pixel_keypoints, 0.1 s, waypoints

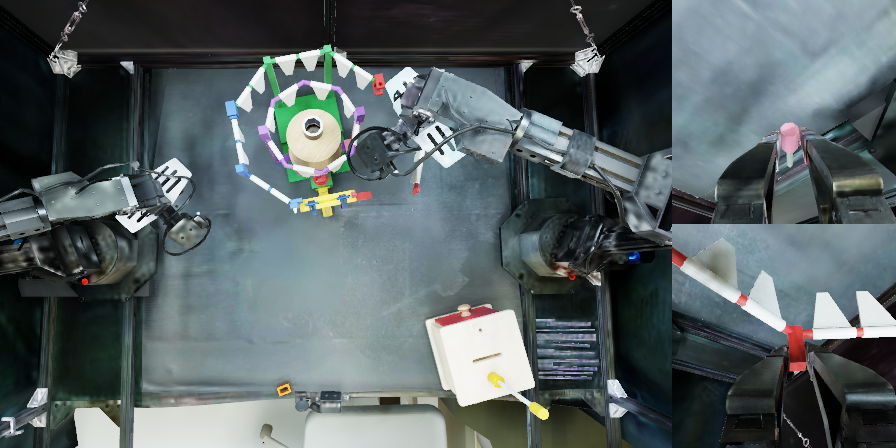R 156 -162 650, 19 -6 98, -56 -83 6, 12. L -339 -66 793, -8 -7 99, -71 71 -1, 13. Camera 857, 2 -9 -100

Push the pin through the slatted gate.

R596332500595364501589350500 L316443480340445484347434481
